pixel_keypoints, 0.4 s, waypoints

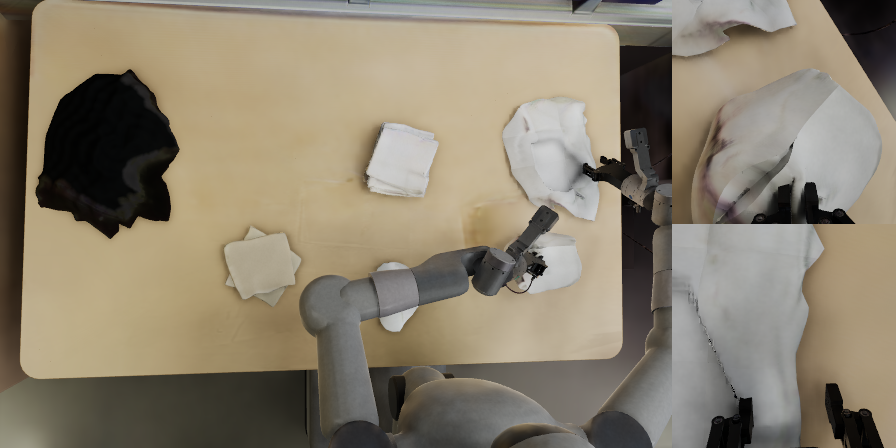R 684 -158 1452, -23 -47 85, 96 -28 11, 48. L 478 80 1319, 63 -8 78, 69 52 -50, 9. Camera 1403, 11 -3 -99

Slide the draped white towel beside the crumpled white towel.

R799443477752420478779408479 L681598527704592526696586523
